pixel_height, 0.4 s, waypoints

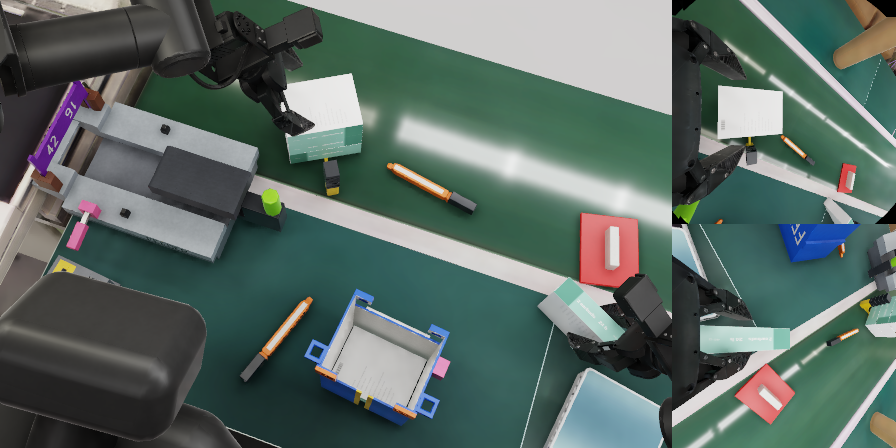R 395 1136 240, -33 87 38, 75 0 66, 55. L -45 1068 596, 49 86 9, 18 0 -98, 108. Camera 1200, 0 94 34, 100 0 0

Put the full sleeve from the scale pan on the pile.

R590325063500500500494 L308101132500500500500
